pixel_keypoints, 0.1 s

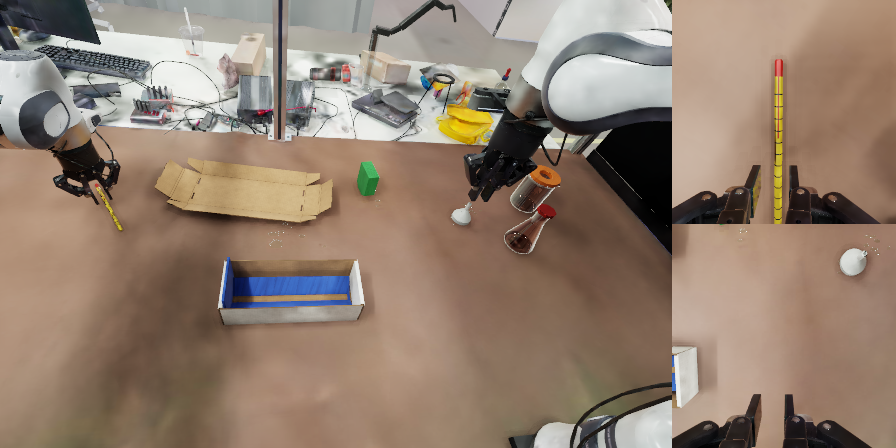R 281 -59 643, -12 64 76, 99 0 17, 22. L -595 -70 839, -13 64 76, 76 -43 49, 26. Camera 717, 13 -63 -76

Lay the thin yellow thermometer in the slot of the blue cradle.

R676379500632454499654455500 L250411520281458520259470516
